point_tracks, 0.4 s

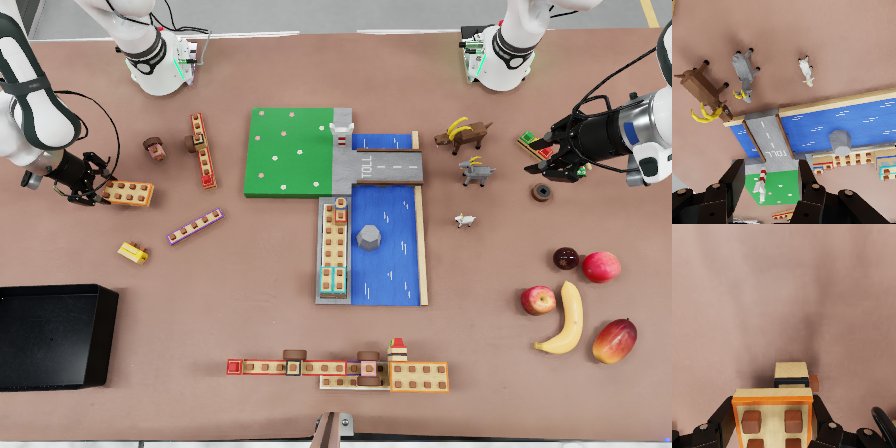R -619 -90 1096, 28 34 90, 10 -94 33, 63. L 394 -131 796, -42 10 90, -29 93 -24, 49. Camera 1047, -2 -33 -94
0: (71.1, 171.0, 0.988)
1: (105.1, 205.3, 1.082)
2: (113.7, 177.4, 1.109)
10: (594.9, 140.3, 0.688)
11: (531.4, 173.3, 0.788)
12: (537.4, 142.6, 0.805)

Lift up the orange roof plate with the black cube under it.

0: (73.2, 171.6, 0.995)
1: (108.8, 198.9, 1.095)
2: (113.2, 184.4, 1.110)
10: (594.9, 140.3, 0.688)
11: (531.4, 173.2, 0.788)
12: (537.4, 142.7, 0.805)
